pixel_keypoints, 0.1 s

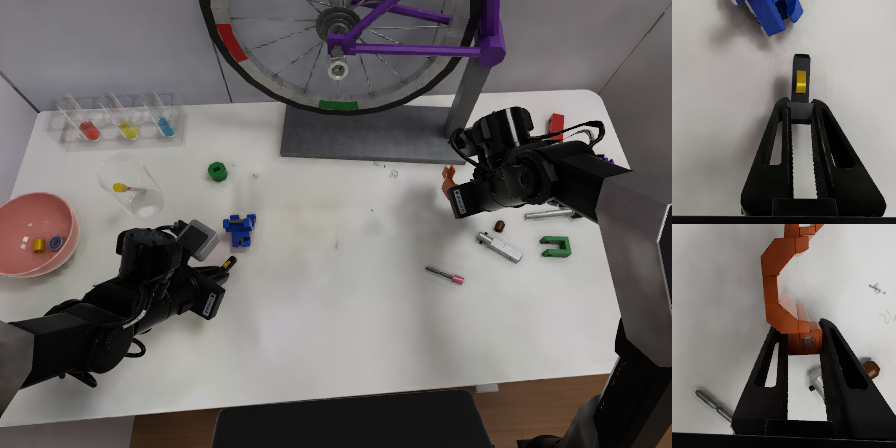R 221 -40 721, -12 8 99, 95 -29 14, 18. L -192 81 682, 33 -15 93, 85 48 -23, 15. Camera 696, 0 -42 -91

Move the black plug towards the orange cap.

R664466509620486505629477504 L384582513431555513422546508
